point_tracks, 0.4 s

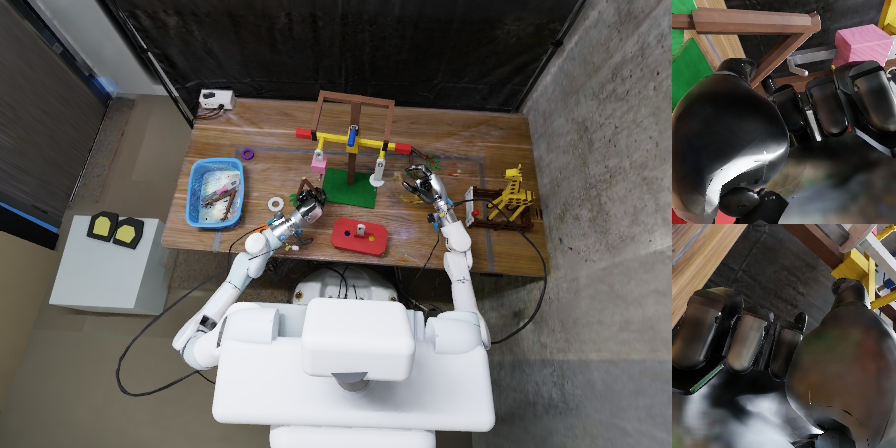R 244 -161 1188, -96 -29 1, -28 89 -35, 42, tips -30 -135 240, -28 -187 242, -7 -144 142, 13 -145 137, 32 -150 128. L -79 -121 1242, 4 -82 57, 85 -28 -46, 11, tips -29 158 228, -31 178 229, -12 152 144, 5 158 133, 24 163 123. Camera 1254, 0 -36 -93
0: (440.0, 187.6, 1.186)
1: (408.5, 170.0, 1.199)
2: (404.8, 185.2, 1.177)
3: (-0.030, -0.135, 0.240)
4: (-0.028, -0.187, 0.242)
5: (-0.007, -0.144, 0.142)
6: (0.013, -0.145, 0.137)
7: (0.032, -0.150, 0.128)
10: (311.3, 217.3, 1.173)
11: (317.5, 189.0, 1.235)
12: (310.6, 191.8, 1.249)
13: (-0.029, 0.158, 0.228)
14: (-0.031, 0.178, 0.229)
15: (-0.012, 0.152, 0.144)
16: (0.005, 0.158, 0.133)
17: (0.024, 0.163, 0.123)

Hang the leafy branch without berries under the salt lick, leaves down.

0: (440.1, 187.6, 1.186)
1: (408.6, 169.8, 1.199)
2: (404.7, 185.5, 1.176)
10: (320.3, 221.0, 1.169)
11: (328.5, 189.4, 1.207)
12: (323.5, 189.9, 1.216)
